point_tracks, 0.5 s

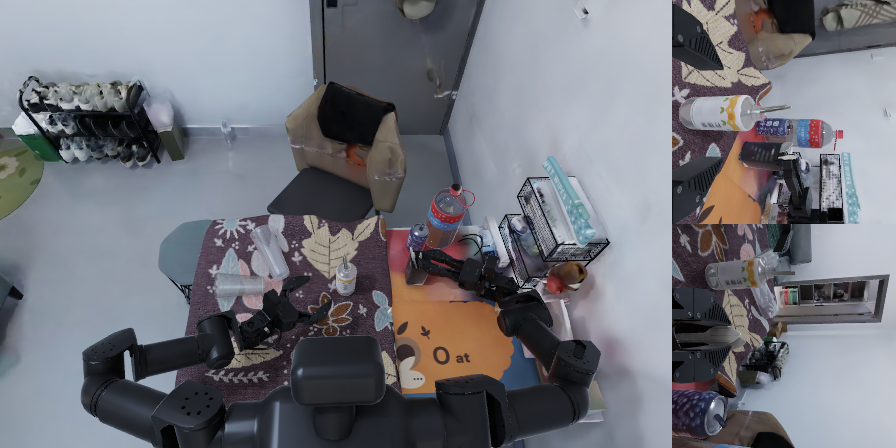R 275 108 1252, -87 -30 39, 47 -73 50, 23. L -42 193 1191, 71 -40 58, 68 62 -40, 95. Camera 1245, 1 -55 -83
0: (461.8, 271.8, 1.205)
1: (421.2, 263.8, 1.241)
2: (426.3, 253.2, 1.262)
10: (290.6, 309.7, 1.121)
11: (334.8, 302.2, 1.168)
12: (309.3, 275.9, 1.214)

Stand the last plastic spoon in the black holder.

0: (481.8, 273.3, 1.163)
1: (437.8, 268.8, 1.195)
2: (445.1, 252.0, 1.228)
10: (290.6, 309.8, 1.122)
11: (334.8, 302.2, 1.168)
12: (309.3, 275.9, 1.215)
